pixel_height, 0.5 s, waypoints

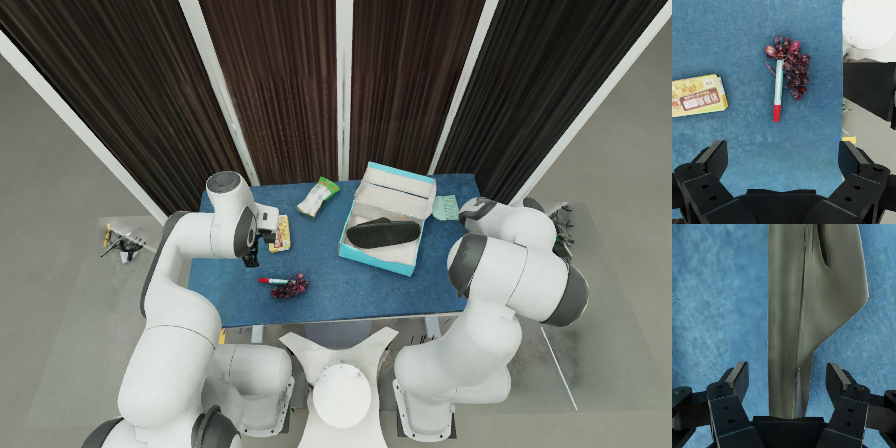R 459 1116 499, -16 99 5, 95 17 -28, 59. L -247 900 416, -1 100 -1, -1 -1 -100, 85. Camera 1213, -2 88 48, 100 2 0

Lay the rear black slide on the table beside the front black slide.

R461238168492523493511
